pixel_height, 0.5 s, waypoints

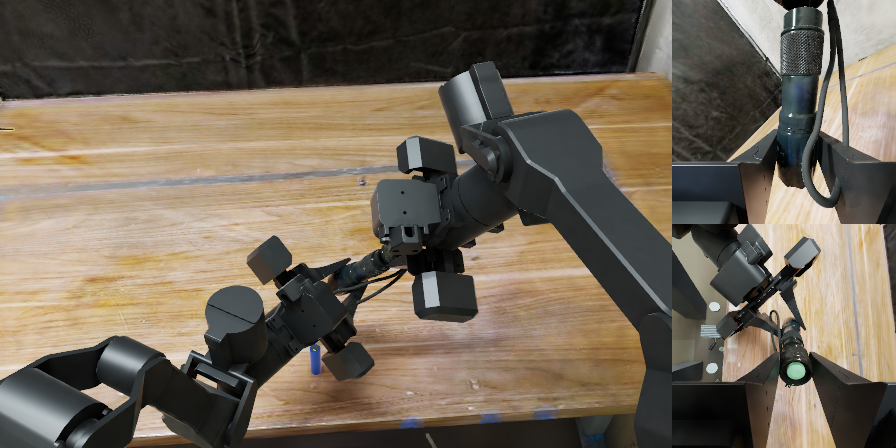R 64 539 497, -48 83 30, -6 -37 93, 23. L 14 627 539, 67 0 74, 61 57 -55, 26. Camera 768, 0 71 71, 100 0 0

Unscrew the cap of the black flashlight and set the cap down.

R392255220493512505477 L350275141500500500474
